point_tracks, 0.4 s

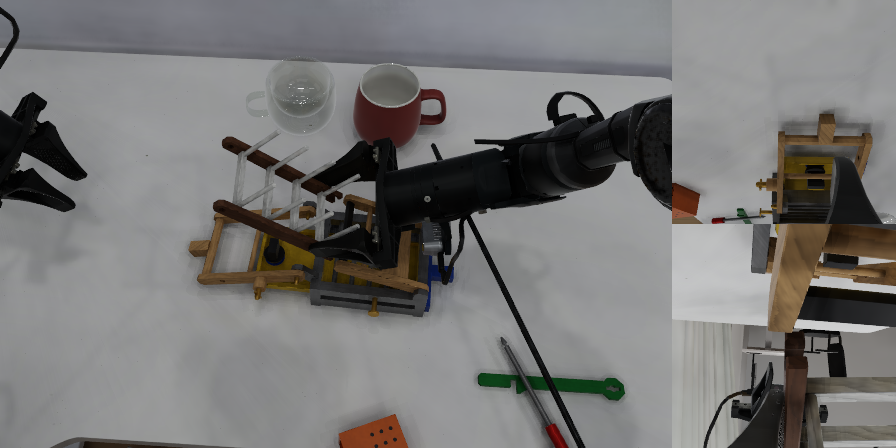R -13 -11 683, -91 18 39, -3 88 -48, 80. L -301 -42 710, 54 49 68, 8 -84 54, 33. Camera 694, 0 -54 -84
0: (431.8, 192.2, 0.637)
1: (326.1, 175.1, 0.707)
2: (322.3, 255.9, 0.659)
10: (-33.9, 122.3, 0.628)
11: (74.3, 167.9, 0.724)
12: (59.5, 206.4, 0.695)

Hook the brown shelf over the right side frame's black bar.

0: (433.1, 189.6, 0.635)
1: (324.9, 187.3, 0.692)
2: (322.9, 235.3, 0.664)
10: (-33.8, 122.3, 0.628)
11: (74.5, 167.7, 0.724)
12: (59.5, 206.6, 0.695)
